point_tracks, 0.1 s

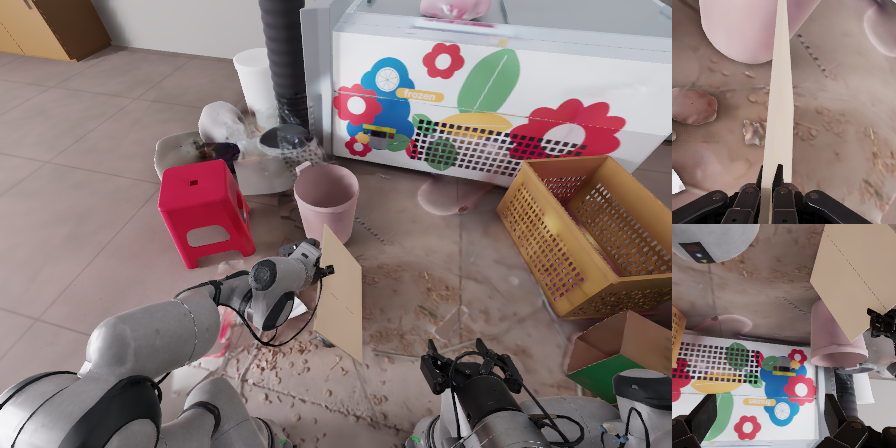R 226 226 562, 0 -31 95, -100 1 0, 89. L -39 164 972, 36 14 92, 91 -27 -31, 9. Camera 1117, 0 -64 -77
0: (483.2, 396.1, 0.448)
1: (481.7, 341.4, 0.562)
2: (424.9, 341.9, 0.562)
10: (308.4, 274.1, 0.861)
11: (328.3, 272.4, 0.967)
12: (320.5, 274.3, 0.976)

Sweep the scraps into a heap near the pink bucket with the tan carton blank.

10: (290.5, 271.7, 0.873)
11: (311.3, 271.9, 0.980)
12: (306.1, 273.1, 0.986)
